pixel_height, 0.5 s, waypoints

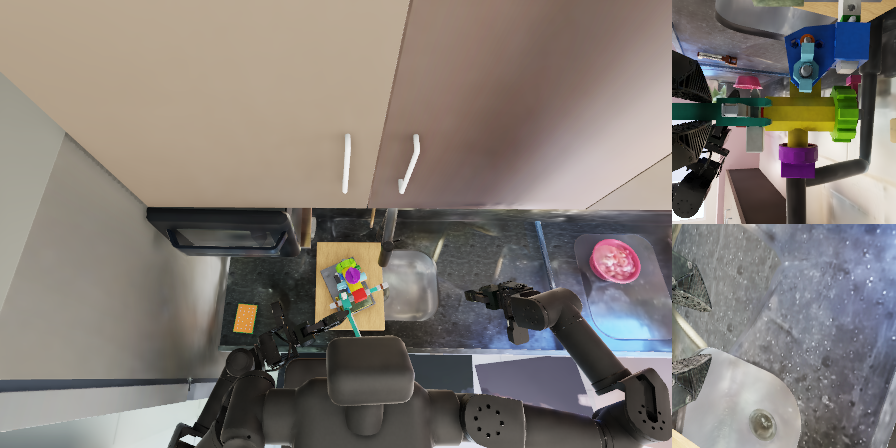R 473 1193 258, -14 93 33, -96 -6 -26, 41. L 44 1134 171, 90 1 43, -1 -100 4, 16. Camera 1347, 1 92 39, 100 -1 0

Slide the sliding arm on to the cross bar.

R523300084496516497501 L347314214500500500484
